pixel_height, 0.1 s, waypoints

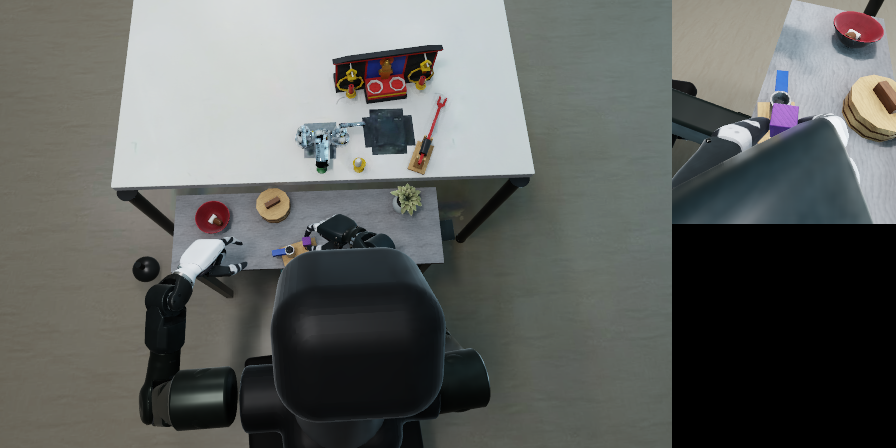R -76 1168 318, -80 59 -14, -23 -9 97, 20, tips -32 64 206, -24 102 200, -28 70 135, -50 80 129, -71 91 124. L -235 1116 275, 71 65 27, -26 -11 96, 43, tips 10 51 215, 6 113 210, 19 64 148, 41 72 143, 64 83 142. Camera 1188, 0 95 30, 100 0 0

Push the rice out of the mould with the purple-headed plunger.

R307242019501501500480t500500500i500500500 L242253072500500500506t500501500i500499500
